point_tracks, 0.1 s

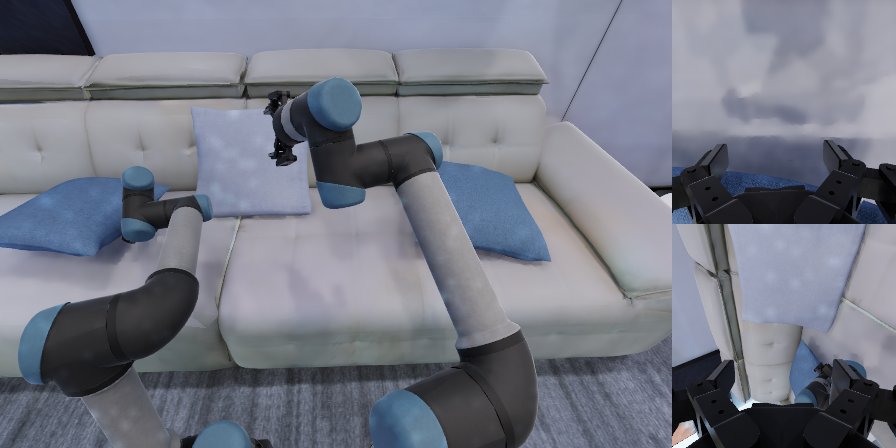R -144 -200 734, -51 -8 86, 9 99 14, 85. L -650 22 1099, -43 50 75, -22 75 -62, 84. Camera 850, 0 -73 -69
0: (292.6, 124.1, 0.631)
1: (268.2, 109.5, 0.726)
2: (273.7, 157.9, 0.741)
10: (139.5, 211.4, 1.009)
11: (130.7, 242.8, 1.066)
12: (149.2, 218.9, 1.131)

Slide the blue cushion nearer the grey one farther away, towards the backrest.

0: (292.6, 124.0, 0.631)
1: (268.2, 109.4, 0.726)
2: (273.7, 157.8, 0.741)
10: (130.1, 211.4, 1.007)
11: (121.7, 242.4, 1.067)
12: (141.1, 218.5, 1.131)
